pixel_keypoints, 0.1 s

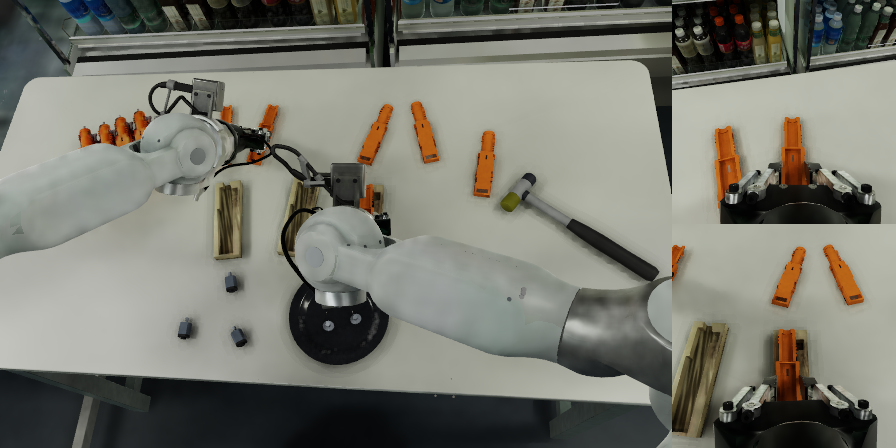R 45 -8 931, 14 -12 98, 99 1 -13, 26. L -133 -162 1054, 26 -21 94, 96 17 -23, 26. Camera 872, -13 -43 -90

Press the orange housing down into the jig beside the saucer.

R522507499519491498539492500 L398373500435368501418365499
